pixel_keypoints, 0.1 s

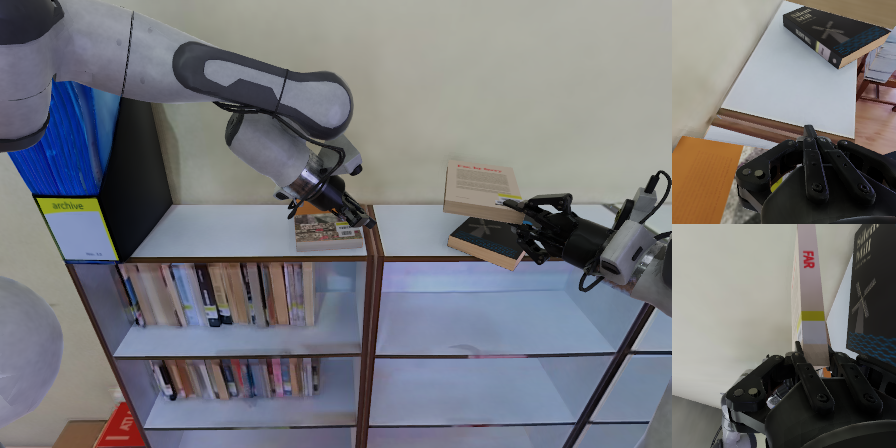R 320 -23 671, -59 -42 69, -1 85 52, 28. L 72 -3 775, 69 46 56, 28 54 -79, 0. Camera 715, 1 -87 -50

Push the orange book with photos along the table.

R762527492690478501688493478 L498467524537511528534503527
